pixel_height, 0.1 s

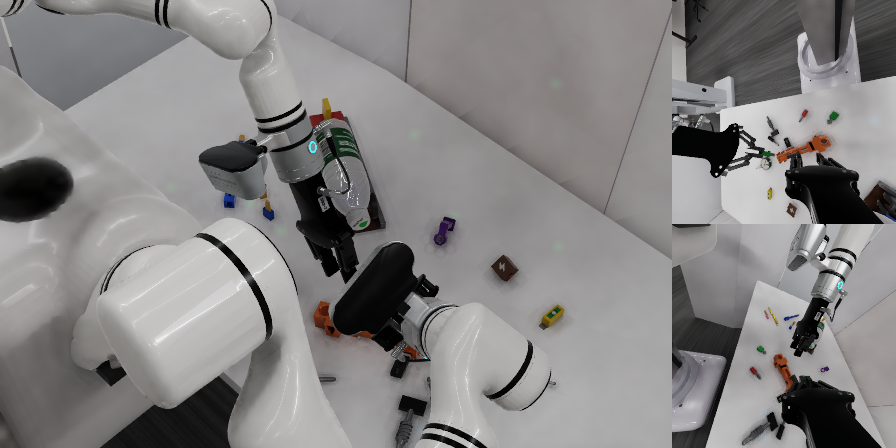R 63 861 630, -20 70 68, 64 -44 64, 8. L 4 891 708, 32 89 -33, -58 46 67, 28. Camera 1012, 0 75 66, 100 0 0

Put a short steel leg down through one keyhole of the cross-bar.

R417313157475531513492 L345281101519535476503
